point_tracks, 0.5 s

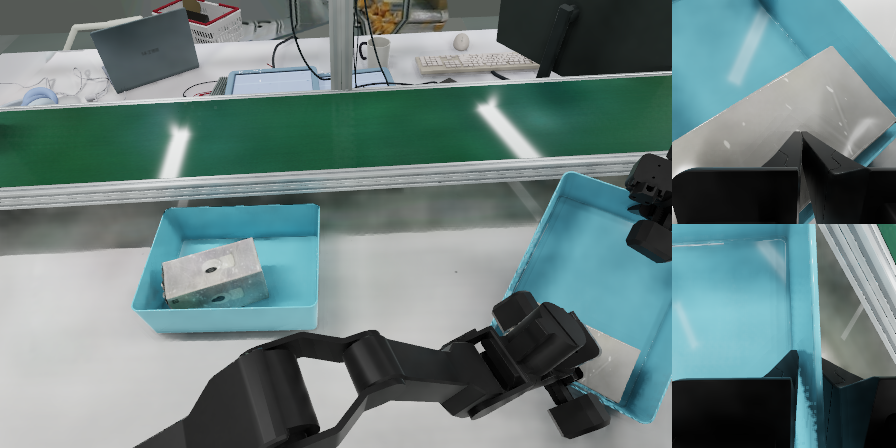R 494 -25 703, -8 13 99, 51 -84 15, 2. L 339 189 622, 80 5 60, 33 80 -51, 0. Camera 715, -3 -66 -75
0: (703.6, 193.7, 0.585)
1: (633.5, 214.0, 0.702)
2: (638.9, 203.0, 0.705)
10: (525.0, 366.2, 0.551)
11: (573.5, 360.3, 0.617)
12: (565.1, 347.2, 0.627)

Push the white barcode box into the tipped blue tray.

0: (695.6, 195.7, 0.619)
1: (627.4, 220.5, 0.732)
2: (631.6, 211.3, 0.737)
10: (526.6, 361.0, 0.559)
11: (572.7, 356.0, 0.627)
12: (564.4, 343.3, 0.637)
